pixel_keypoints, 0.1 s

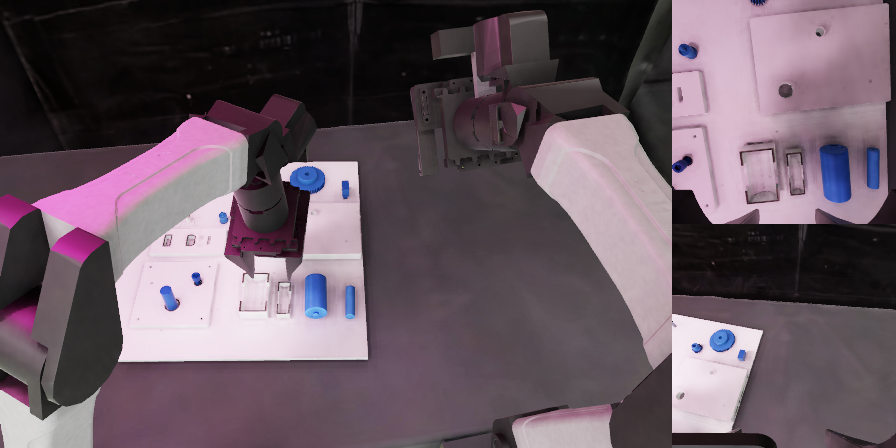R 146 -81 695, -17 -15 98, 98 -17 14, 73. L -89 66 741, 3 45 89, 100 6 -6, 48. Camera 706, 1 -63 -77

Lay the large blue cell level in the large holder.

R656411500580414500648397500 L465520516492587510445587502
